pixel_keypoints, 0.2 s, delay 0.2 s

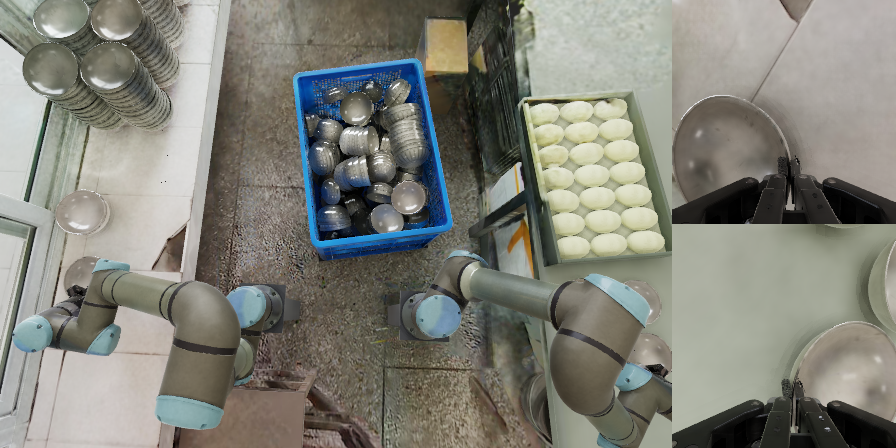R 923 456 1186, 28 -1 96, 68 -70 -21, 4. L -717 225 1149, -16 -7 99, 51 85 14, 5. Camera 1343, -2 -23 -97

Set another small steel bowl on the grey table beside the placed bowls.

R814742506787727508802711502 L240629492263615493259608494
